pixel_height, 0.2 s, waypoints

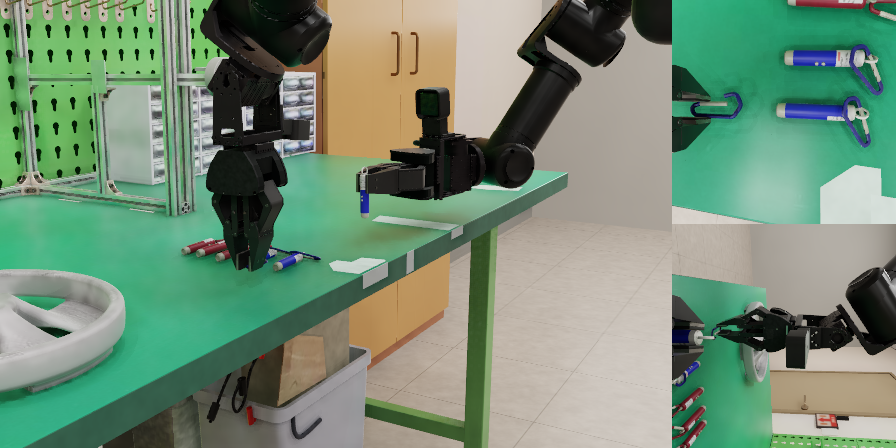R 47 199 1182, -68 0 -73, -73 1 68, 13. L -109 264 987, 0 100 -1, 90 -1 -43, 13. Camera 297, 0 22 98, 100 0 0

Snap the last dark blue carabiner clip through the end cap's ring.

R368183098500500500487 L267246045501513500487
